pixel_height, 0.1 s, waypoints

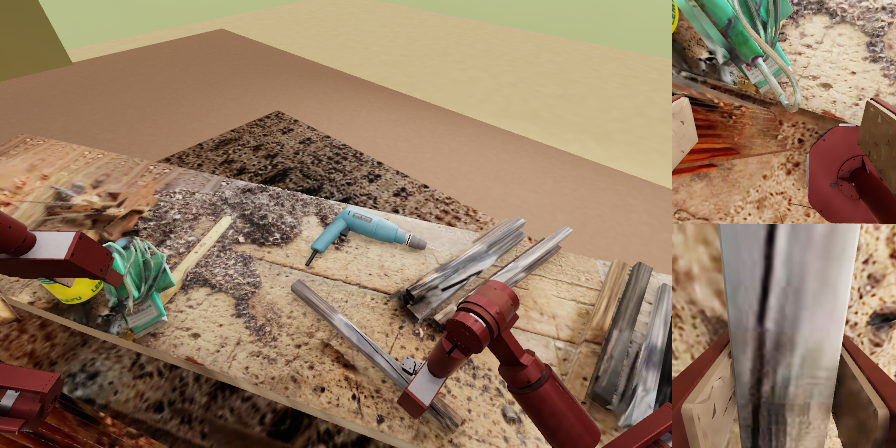R 172 704 218, -5 100 4, 68 0 73, 30. L -417 459 319, 0 96 28, 100 0 -1, 74. Base. Camera 728, 0 71 70, 100 -1 0

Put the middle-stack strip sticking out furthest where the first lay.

R418392021501500500470 L092279270500500500500 B500500499
